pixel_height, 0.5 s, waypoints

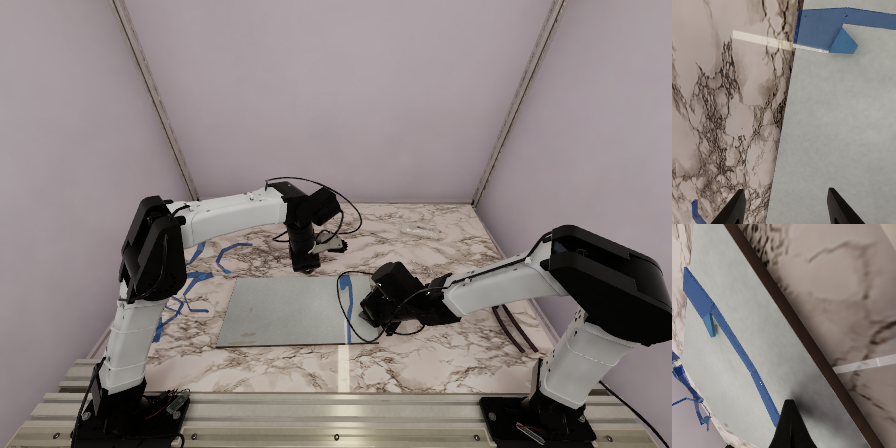R 80 624 384, -52 78 36, 58 63 -52, 0. L -71 543 487, 2 97 24, 21 23 -95, 55. Camera 647, 1 64 77, 100 -2 0

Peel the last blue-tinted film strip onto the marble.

R369322000493501491500 L337267091498533490501
